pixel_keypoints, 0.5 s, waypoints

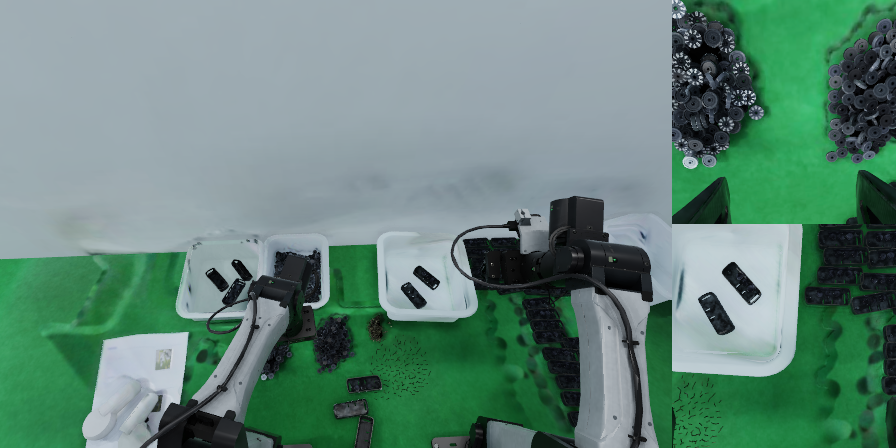R 340 91 664, -2 16 99, 100 -2 3, 98. L -96 256 775, 0 55 83, 98 -15 10, 58. Camera 884, -1 -63 -78

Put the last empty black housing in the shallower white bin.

R711567500641571500702568500 L526769351543792354501778376
